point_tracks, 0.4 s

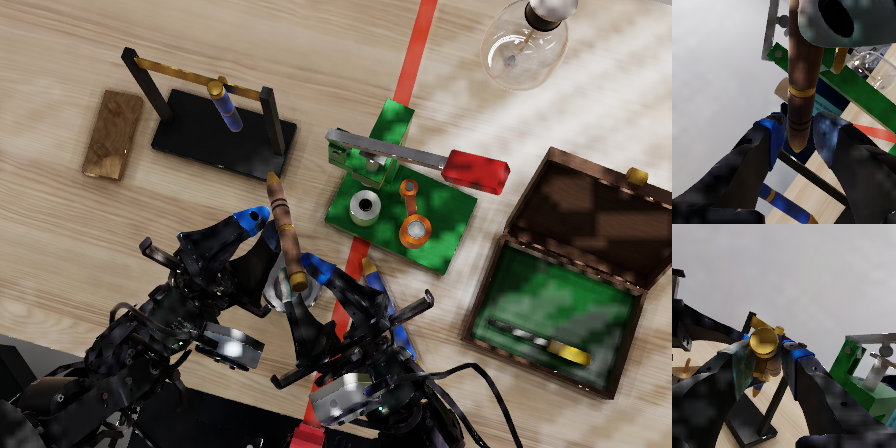R -34 37 623, -56 -81 -17, 81 -50 -31, 16. L -59 -4 664, 71 -70 -11, 54 43 72, 18. Camera 818, 0 -22 -98
0: (373.4, 375.4, 0.643)
1: (280.2, 277.1, 0.629)
2: (312.9, 257.3, 0.618)
10: (182.9, 309.7, 0.677)
11: (284.5, 228.8, 0.677)
12: (259.1, 210.7, 0.650)

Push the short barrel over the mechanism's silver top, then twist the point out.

0: (373.7, 374.1, 0.644)
1: (287.6, 272.0, 0.627)
2: (306.0, 260.9, 0.620)
10: (183.3, 309.5, 0.676)
11: (290.8, 232.7, 0.683)
12: (253.7, 206.1, 0.642)
